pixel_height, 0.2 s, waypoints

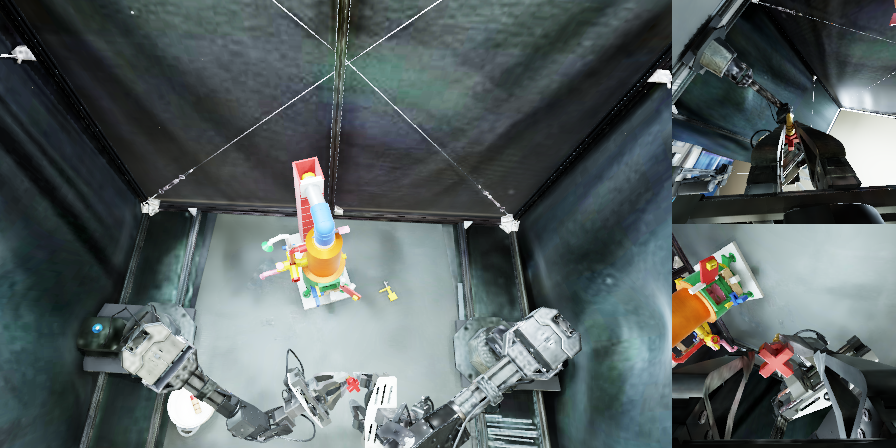R 82 973 79, -36 78 51, -17 49 -86, 52. L 63 997 101, 84 -22 49, -50 -65 57, 12. Camera 1226, 4 90 44, 100 -4 0

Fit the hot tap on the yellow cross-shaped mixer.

R355387256500502501499 L346379229501500500488
